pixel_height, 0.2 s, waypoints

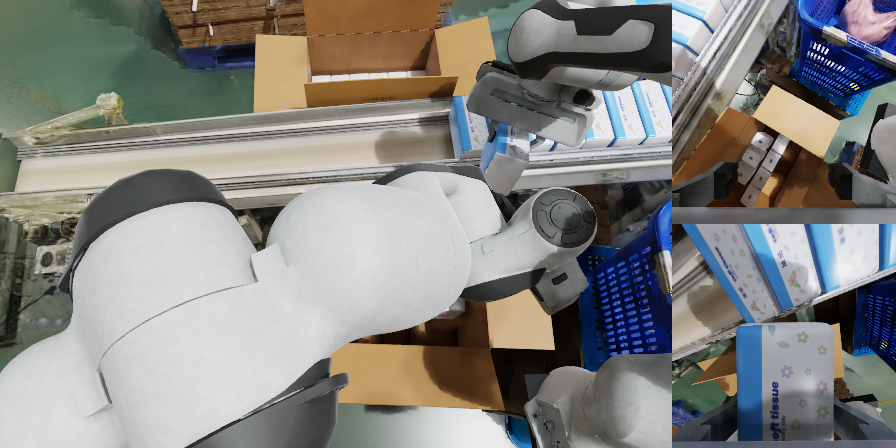R 292 709 415, -23 88 -41, 93 7 -37, 47. L 281 737 205, 16 98 11, 47 2 -88, 78. Camera 906, -3 94 35, 100 3 0

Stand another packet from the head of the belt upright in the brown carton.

R523152196493508504496 L526251194500493499501
